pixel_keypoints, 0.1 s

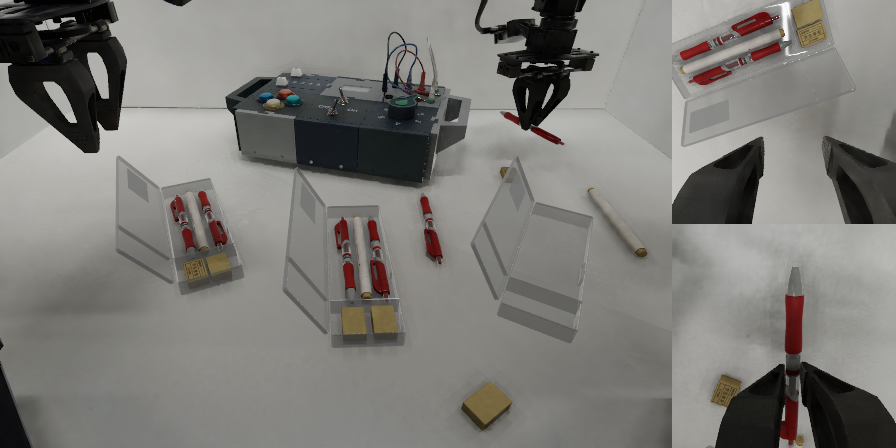R 316 -166 652, 0 83 56, 95 -18 26, 10. L -221 -94 364, 0 80 60, 4 60 -80, 40. Camera 312, 0 -81 -59

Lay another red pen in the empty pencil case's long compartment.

R724203404693335422704334415 L200126500245365506272330496
